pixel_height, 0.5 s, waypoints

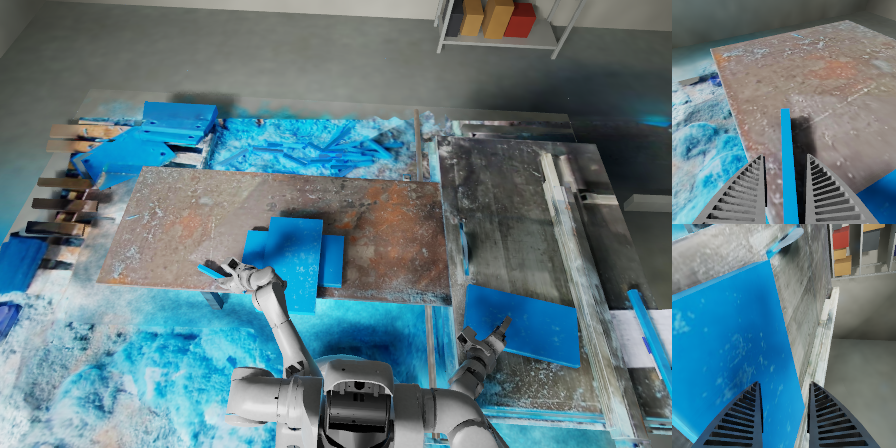R 607 1367 435, 63 42 65, 29 -91 30, 51. L -406 1381 622, -65 67 36, 49 2 87, 42. Camera 1459, 1 85 53, 100 -1 0

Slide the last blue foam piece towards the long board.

R504325083499504501501 L223275073502495498501
